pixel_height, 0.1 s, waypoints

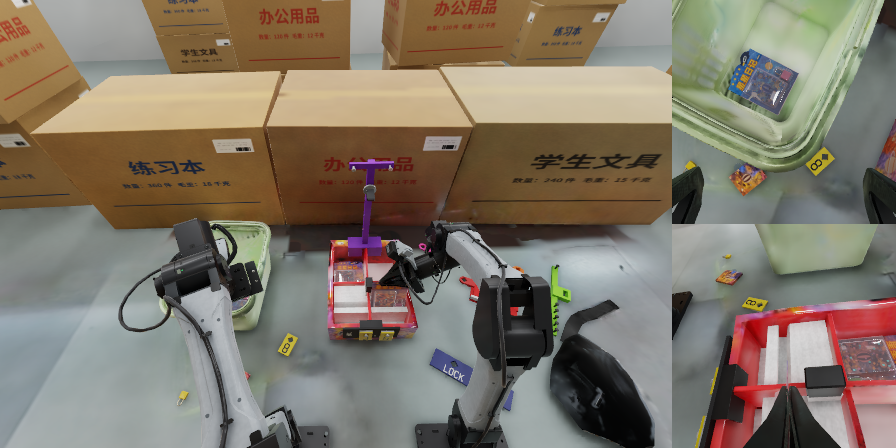R 115 652 397, -87 49 -9, -1 15 99, 2. L -247 549 316, -18 89 41, 92 0 40, 97. Camera 822, -2 73 68, 100 2 0

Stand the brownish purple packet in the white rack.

R385284155498501499498 L229291273501502500501
